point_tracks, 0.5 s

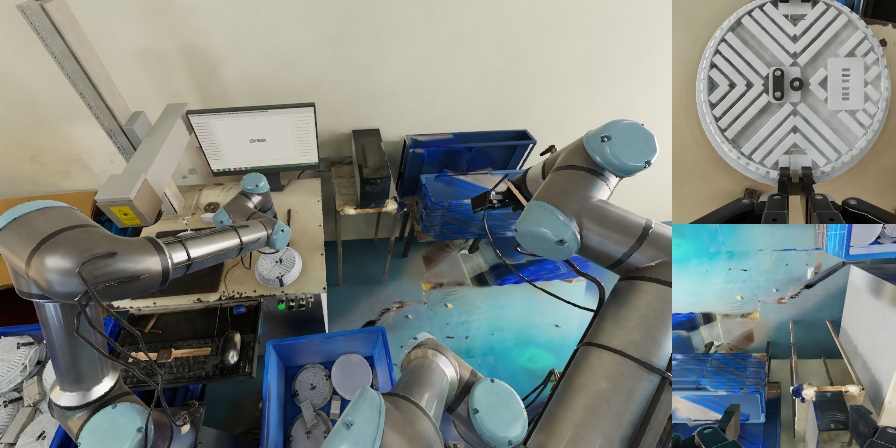R 367 -35 670, 0 20 98, -100 5 -1, 87. L -231 78 1080, 3 64 76, -96 22 -15, 13. Camera 928, -2 -65 -76
0: (527.1, 192.8, 0.553)
1: (516.3, 207.6, 0.671)
2: (470.6, 209.9, 0.670)
10: (267.9, 224.2, 0.988)
11: (270.1, 245.7, 1.078)
12: (278.9, 243.7, 1.083)

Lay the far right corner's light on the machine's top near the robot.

0: (527.1, 192.8, 0.553)
1: (516.4, 207.6, 0.671)
2: (470.6, 209.9, 0.670)
10: (269.6, 224.1, 0.993)
11: (273.4, 245.3, 1.083)
12: (278.7, 244.1, 1.086)
